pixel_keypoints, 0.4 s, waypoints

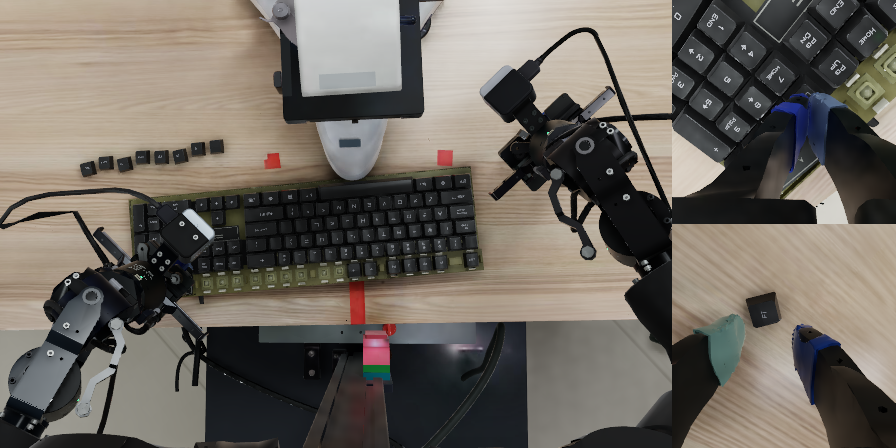R 233 -106 815, 0 -24 97, 72 -68 -17, 26. L -184 53 820, 22 -13 97, 71 70 -7, 0. Camera 853, -4 -7 -100

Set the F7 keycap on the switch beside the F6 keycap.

R723384505675389505705344505 L298598500354574500343557500
